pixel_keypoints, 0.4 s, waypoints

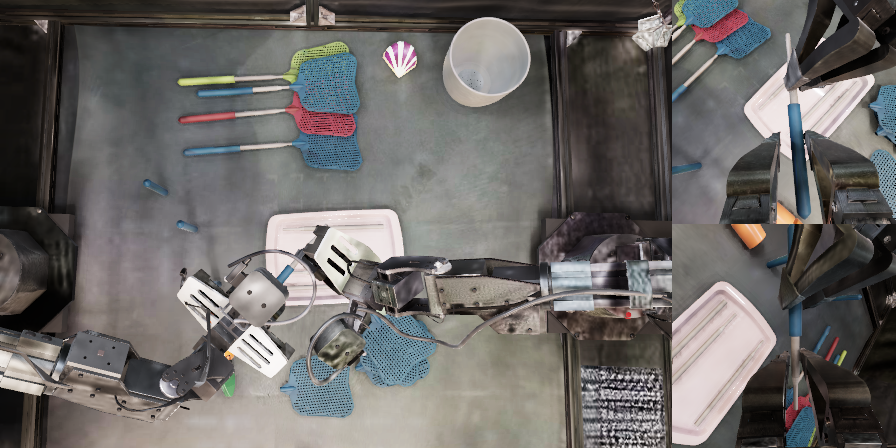R -41 46 692, -68 -10 73, -57 -55 -61, 7. L -85 81 692, 41 -40 82, 75 67 -4, 20. Camera 854, 4 -10 -99

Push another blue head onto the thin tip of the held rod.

R534573500474556497465545503 L396647496455588499435561499
